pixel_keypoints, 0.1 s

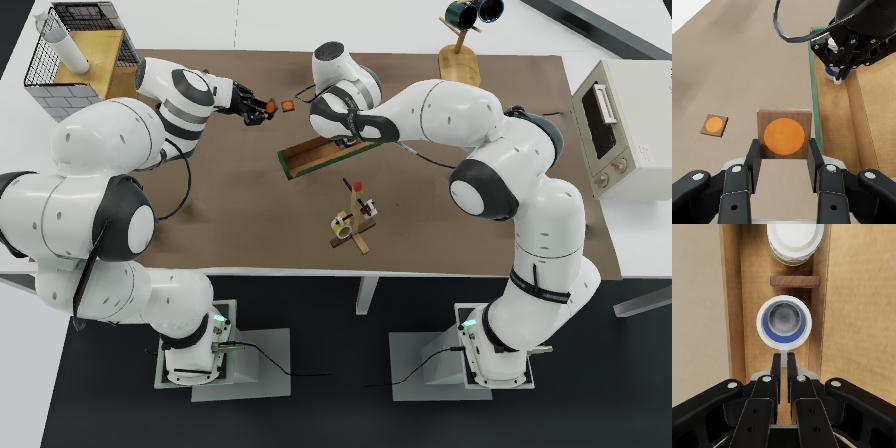R 8 -247 1223, 7 39 92, 42 82 -38, 7. L -192 -311 1128, 64 2 77, 41 83 -37, 39. Camera 1079, 0 -40 -92

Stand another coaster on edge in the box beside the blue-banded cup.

R500342500502374499504382502 L394315500431335506429328494
